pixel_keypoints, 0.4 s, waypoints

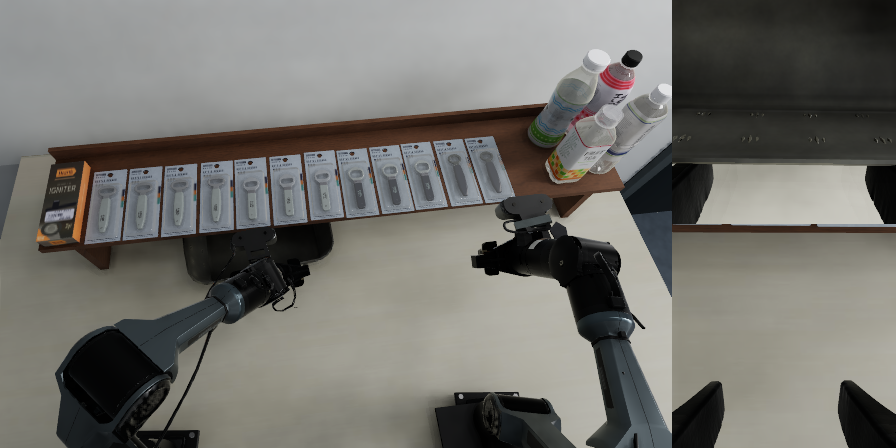R 297 52 765, -8 2 100, 99 -11 8, 66. L -139 110 883, -11 8 99, 97 -21 12, 84. Camera 902, 2 -45 -89

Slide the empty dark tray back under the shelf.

R702554495640553495689544496 L430600464461585469406603468
